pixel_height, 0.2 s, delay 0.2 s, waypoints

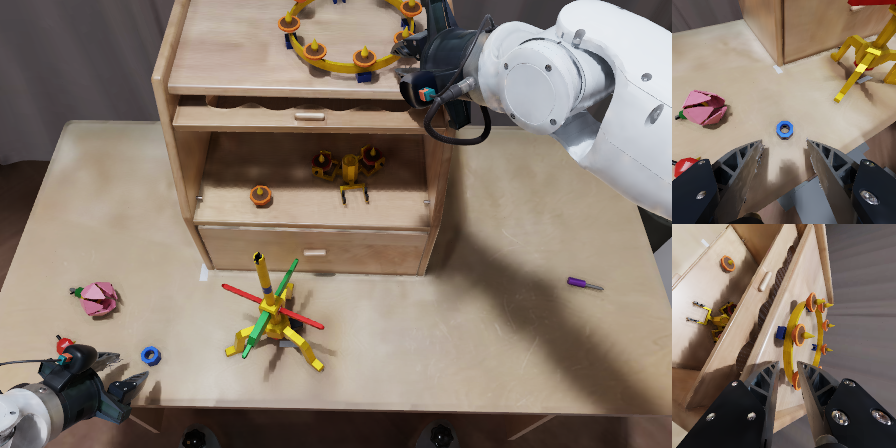R 79 456 519, -47 59 66, -33 -81 49, 20. L -324 806 227, 32 76 57, 88 -1 -48, 55. Camera 861, 0 85 52, 100 0 0

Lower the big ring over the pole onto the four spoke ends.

R393061399500500500501 L126369055500500500501
